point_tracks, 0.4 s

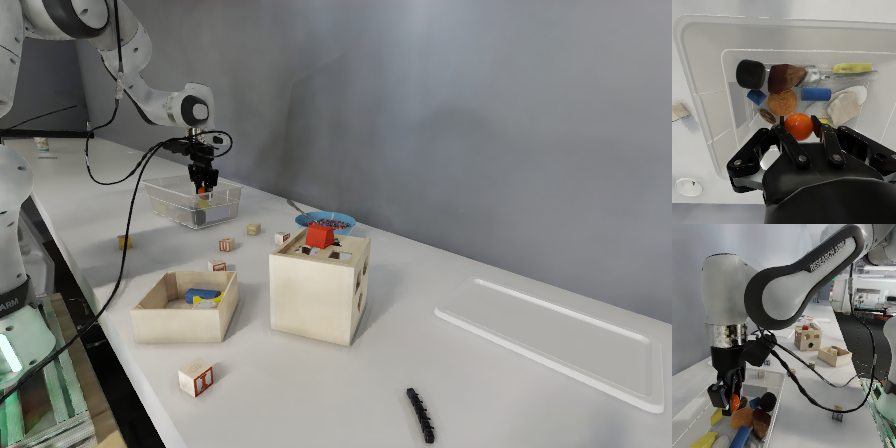R -453 -103 1126, -8 95 31, -80 -25 55, 49. Camera 357, 4 -95 -32
0: (202.4, 158.6, 1.088)
1: (210.1, 195.9, 1.107)
2: (198.3, 191.9, 1.145)

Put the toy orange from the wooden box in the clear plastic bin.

0: (203.5, 165.5, 1.112)
1: (209.0, 200.6, 1.142)
2: (204.2, 199.1, 1.158)
